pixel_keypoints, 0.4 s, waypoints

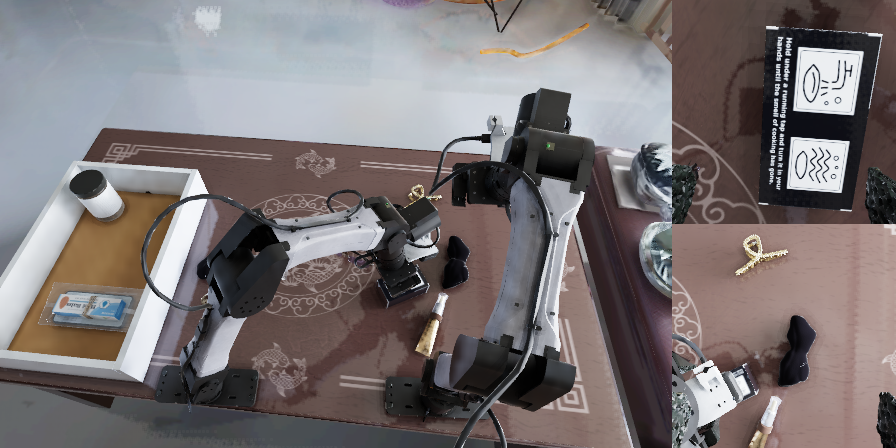R 259 -54 689, 4 8 100, 100 5 -5, 94. L 125 109 874, 18 46 87, 42 76 -49, 86. Camera 858, -1 -55 -83

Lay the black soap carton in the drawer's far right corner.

R675435500614452500680456500 L558548511575612505551550511
